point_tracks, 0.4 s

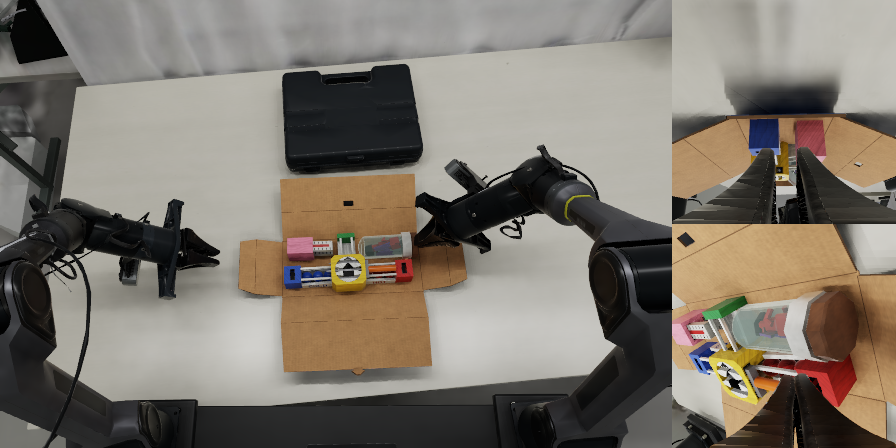R 149 25 838, -63 37 68, 76 48 44, 0. L -214 56 831, 72 25 65, -5 -92 40, 11. Camera 868, -2 -39 -92
0: (481.3, 211.3, 0.757)
1: (418.9, 236.0, 0.834)
2: (426.9, 241.5, 0.843)
10: (140.5, 241.3, 0.752)
11: (210.1, 248.7, 0.837)
12: (209.1, 266.1, 0.825)

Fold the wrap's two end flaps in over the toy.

0: (526.8, 216.9, 0.757)
1: (459.4, 237.8, 0.836)
2: (464.9, 248.2, 0.835)
10: (140.5, 241.4, 0.752)
11: (210.1, 249.1, 0.837)
12: (209.1, 265.6, 0.825)
